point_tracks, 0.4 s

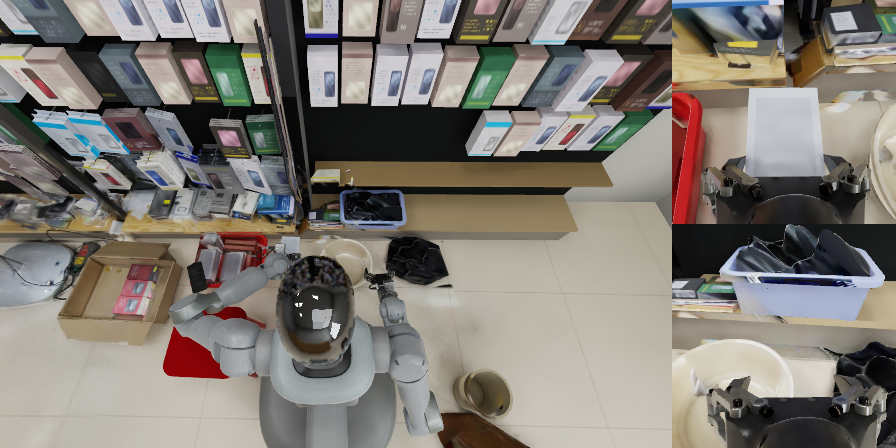R 191 198 1432, -9 -45 89, 99 -10 5, 97. L -235 151 1517, 2 -4 100, 100 4 -2, 91. Camera 1587, 0 -48 -88
0: (382.1, 281.6, 1.325)
1: (364.1, 267.3, 1.429)
2: (388.4, 264.6, 1.435)
10: (284.6, 257.9, 1.397)
11: (300.2, 254.7, 1.516)
12: (278.1, 253.8, 1.518)

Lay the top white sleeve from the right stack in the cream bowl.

10: (309.4, 259.3, 1.401)
11: (323.3, 257.5, 1.518)
12: (302.8, 254.8, 1.524)
